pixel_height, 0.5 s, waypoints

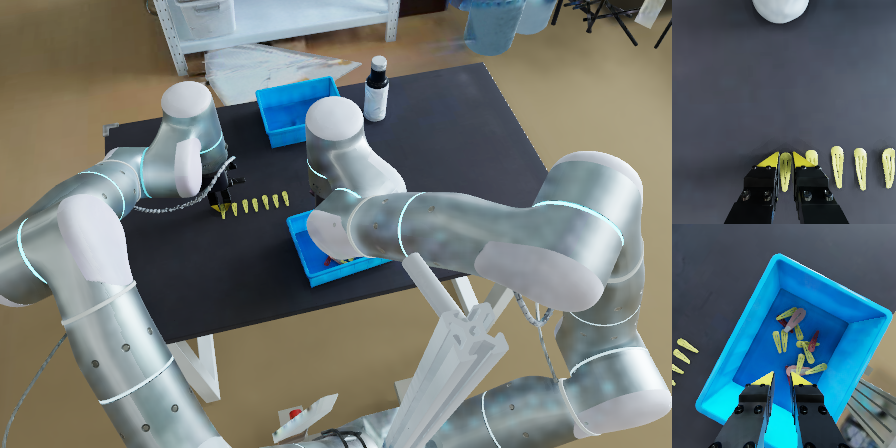R -9 997 613, -1 100 1, 74 2 -67, 16. L -292 1079 738, 0 100 0, 98 0 20, 12. Camera 1091, 0 85 53, 100 0 0

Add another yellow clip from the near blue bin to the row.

R339244019498499498498 L222206013500500500495
